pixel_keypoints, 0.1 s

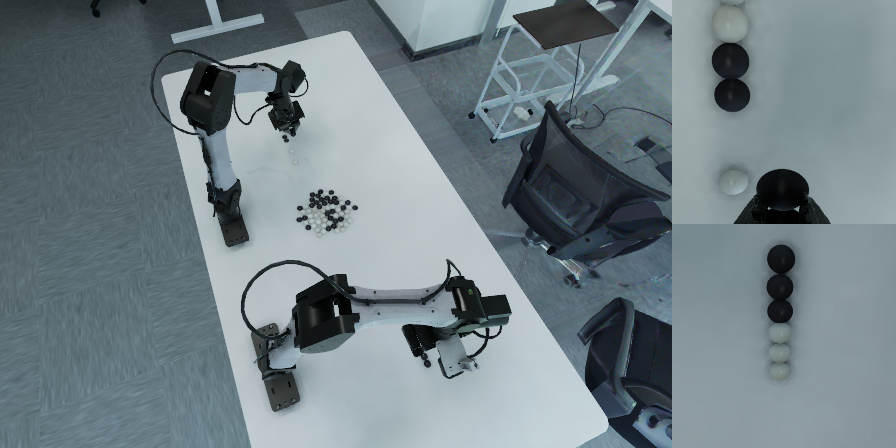R 216 257 855, -1 49 87, -93 31 -19, 93. L -146 -308 1233, 9 35 93, 91 -42 7, 14. Camera 994, 0 -49 -87

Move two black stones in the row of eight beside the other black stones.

R607647500616653501571682499 L447333526457368521450372520
